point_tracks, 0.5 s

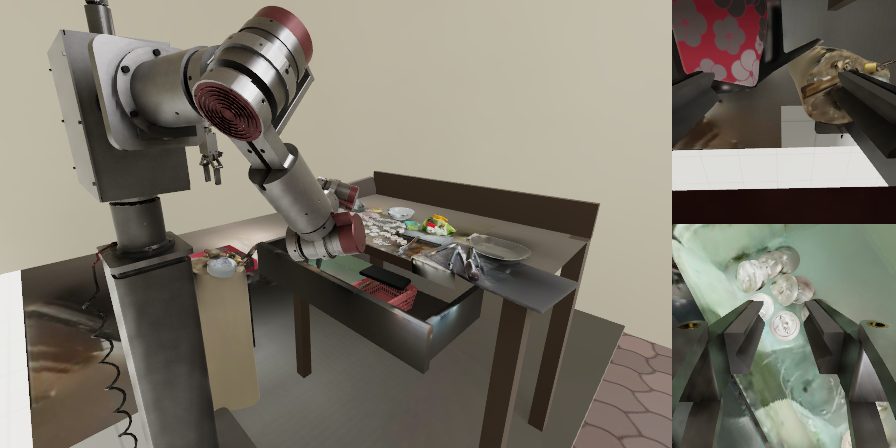R -80 137 1130, -11 65 75, 98 -7 21, 30. L -492 -161 1353, 2 95 31, 68 21 -71, 82. Camera 517, -1 -95 -31
0: (314.3, 242.8, 1.040)
1: (304.6, 265.4, 1.125)
2: (319.4, 264.0, 1.135)
10: (209.2, 153.6, 1.315)
11: (218.9, 185.7, 1.317)
12: (208.3, 182.4, 1.389)

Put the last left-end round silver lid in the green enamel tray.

0: (314.1, 237.3, 1.035)
1: (304.2, 260.5, 1.119)
2: (319.5, 259.0, 1.130)
